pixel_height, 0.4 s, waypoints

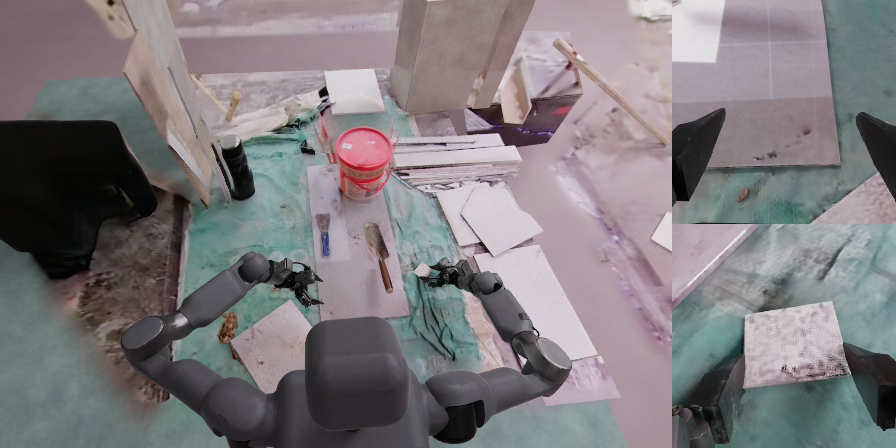R 377 1413 688, -51 70 50, 70 -1 71, 65. L -42 1268 539, 70 71 4, 6 0 -100, 83. Camera 1422, 0 84 55, 100 -1 0

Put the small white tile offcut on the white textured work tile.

R433259135499500500483 L322292153500500500501
